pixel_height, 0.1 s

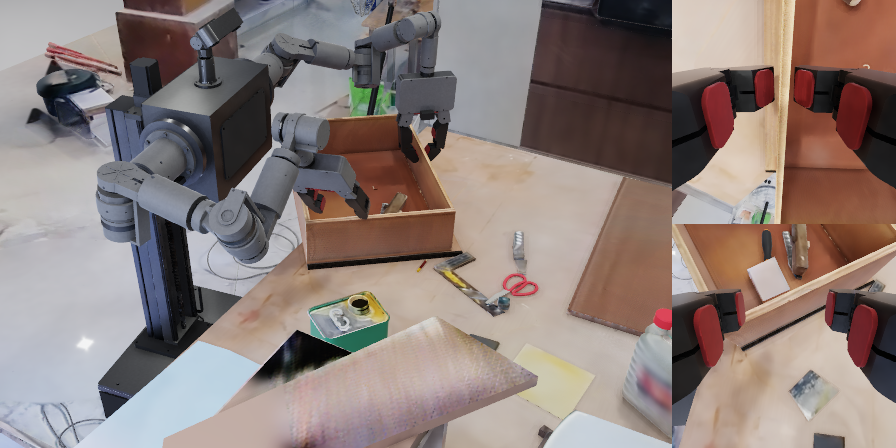R 14 1067 1636, 29 80 53, 93 -9 -37, 106. L 270 1168 2083, -1 100 0, -99 -1 -14, 15. Camera 1277, 0 56 83, 100 0 0

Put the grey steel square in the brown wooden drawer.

R328219208491500512500 L420158109500500499492
